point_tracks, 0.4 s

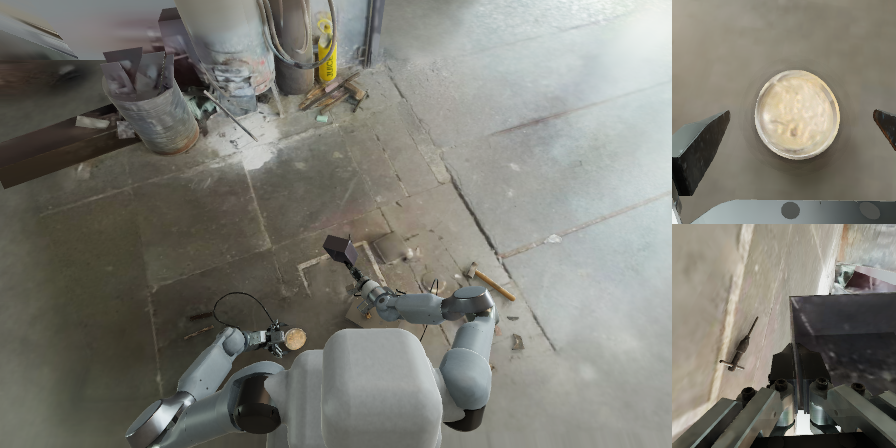R 44 174 1415, -55 -54 64, -38 -53 -76, 4. L -196 484 1339, 60 22 77, 19 89 -41, 101. Camera 1499, 0 -41 -91
0: (361.8, 280.1, 1.338)
1: (346.7, 263.9, 1.424)
2: (344.8, 261.5, 1.406)
10: (268.2, 339.7, 1.247)
11: (291.8, 353.2, 1.314)
12: (288.1, 323.4, 1.364)

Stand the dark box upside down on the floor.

0: (357.5, 279.5, 1.345)
1: (341.2, 263.3, 1.425)
2: (338.9, 262.4, 1.409)
10: (268.3, 339.7, 1.247)
11: (291.8, 353.2, 1.314)
12: (288.1, 323.4, 1.364)
